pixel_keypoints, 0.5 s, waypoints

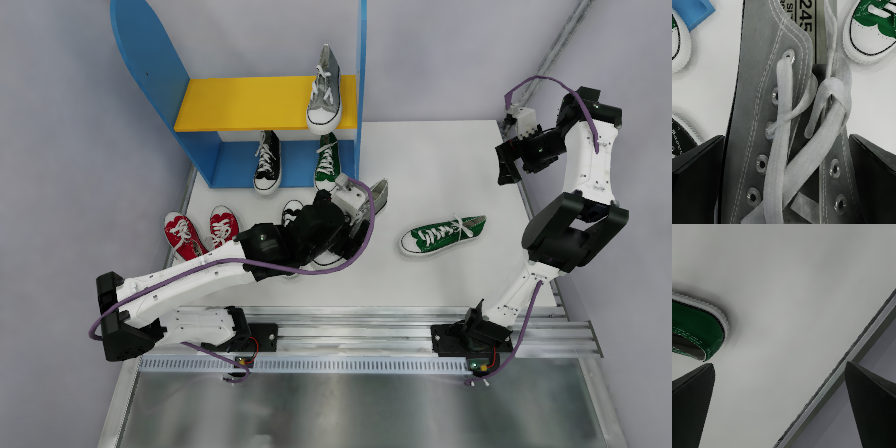R 477 -140 819, -21 7 98, 87 -45 22, 85. L 23 7 697, 53 -35 77, 77 58 -27, 80. Camera 859, -3 -47 -88

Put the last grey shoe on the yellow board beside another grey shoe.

R716404500660436499691410501 L411429435443392465416389433
